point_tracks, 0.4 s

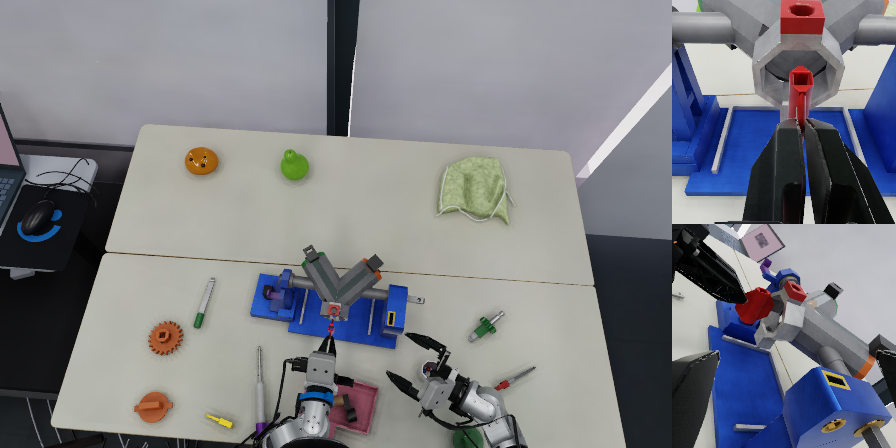R 120 245 916, -84 -44 32, 38 -90 -22, 81. L -13 232 977, 16 -74 65, 99 14 -8, 3. Camera 1109, 0 -47 -88
0: (459.8, 390.8, 0.877)
1: (389.4, 378.2, 0.927)
2: (411.7, 332.6, 0.905)
10: (318.4, 399.3, 0.899)
11: (335.2, 341.5, 0.976)
12: (323.6, 339.5, 0.978)

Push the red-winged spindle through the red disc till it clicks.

0: (459.7, 390.8, 0.877)
1: (389.3, 378.4, 0.927)
2: (411.7, 332.5, 0.905)
10: (319.3, 393.2, 0.905)
11: (335.2, 336.0, 0.982)
12: (325.3, 334.4, 0.984)
